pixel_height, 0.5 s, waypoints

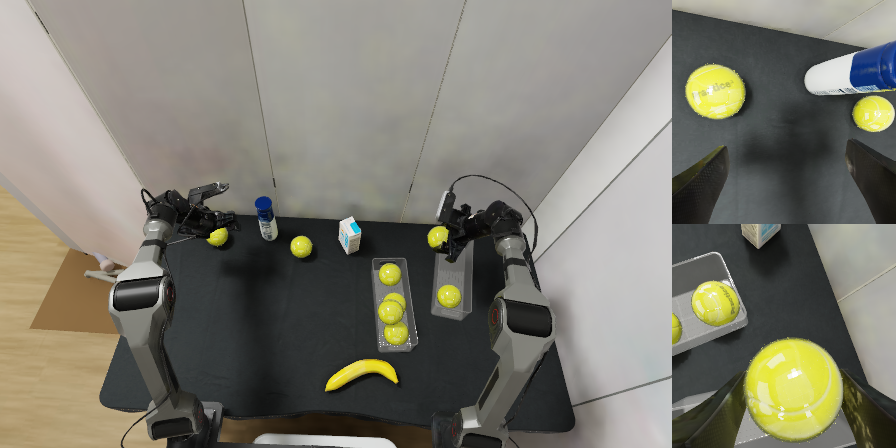R 307 890 548, -35 89 30, 36 -16 92, 64. L -296 916 582, 32 90 28, 94 -34 3, 92. Camera 1060, 2 83 55, 100 -2 0

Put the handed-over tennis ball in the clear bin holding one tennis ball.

R458236140505492485485 L211227111507511519501
